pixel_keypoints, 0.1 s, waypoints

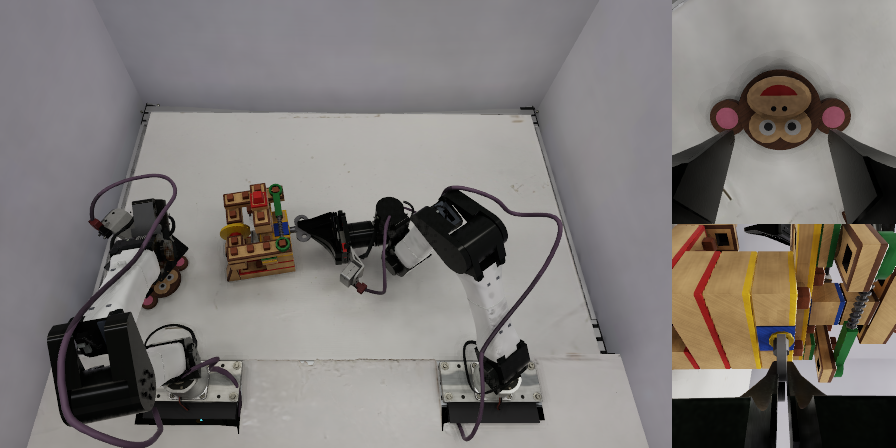R -69 6 973, -99 14 -9, 1 -49 -87, 6. L -393 103 969, -52 15 84, 50 -75 44, 80. Camera 965, 1 -49 -87

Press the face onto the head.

R522492500469507496469501502 L331564499332543496304593499
